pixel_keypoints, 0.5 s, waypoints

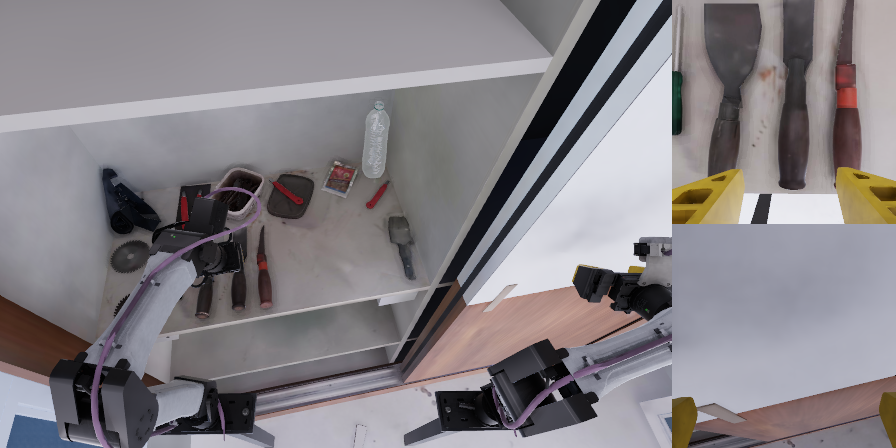R 506 87 669, -2 -39 92, 100 3 4, 94. L -262 87 833, -9 19 98, 98 -17 12, 48. Camera 906, 1 -57 -82

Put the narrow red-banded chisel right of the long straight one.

R826628500 L373550499402549501369556500
